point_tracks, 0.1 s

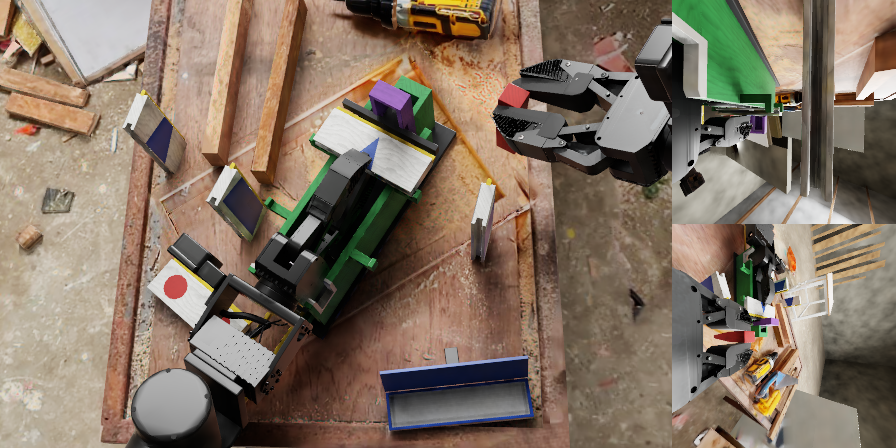R 177 -122 748, -67 -30 68, 55 -82 18, 22. L 28 -61 834, 54 -82 20, -17 -33 -93, 15. Camera 849, -17 -33 -93
0: (627.3, 126.4, 0.666)
1: (503.8, 117.7, 0.744)
2: (525.1, 84.6, 0.751)
10: (301.6, 258.1, 0.811)
11: (359.4, 162.3, 0.818)
12: (363.6, 175.0, 0.850)

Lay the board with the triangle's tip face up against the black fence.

0: (627.1, 126.5, 0.666)
1: (507.8, 111.4, 0.745)
2: (520.9, 91.1, 0.750)
10: (304.9, 254.1, 0.812)
11: (363.8, 161.6, 0.826)
12: (366.1, 169.0, 0.845)
